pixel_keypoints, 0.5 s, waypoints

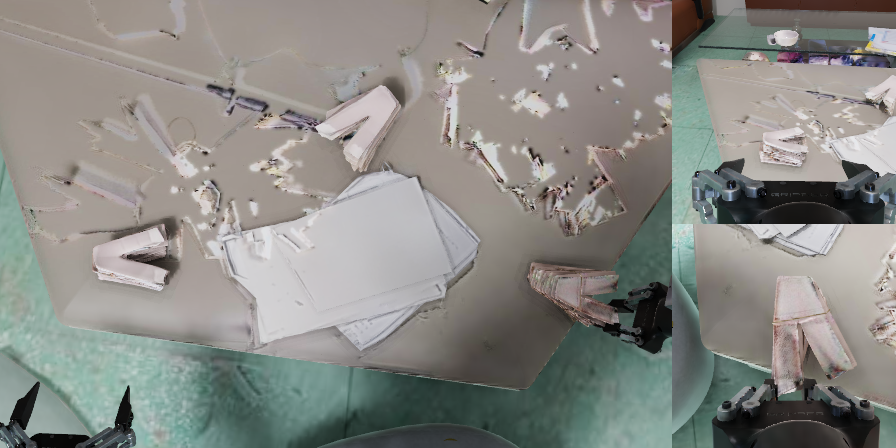R 382 135 1178, -38 11 92, 34 -91 25, 24. L -293 185 953, 3 -63 77, 100 4 -1, 103. Camera 1208, 0 -26 -97

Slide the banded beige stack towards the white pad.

R819612506756629507759609502
